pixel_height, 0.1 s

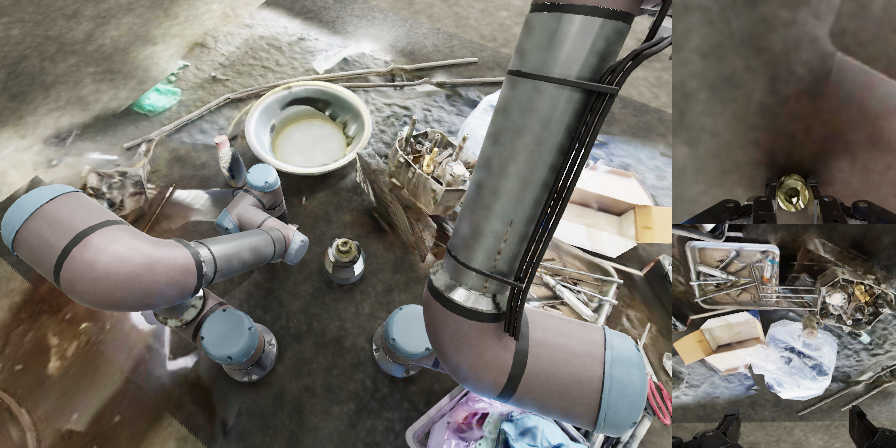R 413 328 467, 26 88 40, -82 -2 57, 87. L -195 1020 523, 0 100 0, -94 0 35, 26. Camera 1037, -2 87 48, 100 2 0

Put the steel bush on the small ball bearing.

R639041708500500500501 L281234032500501500493
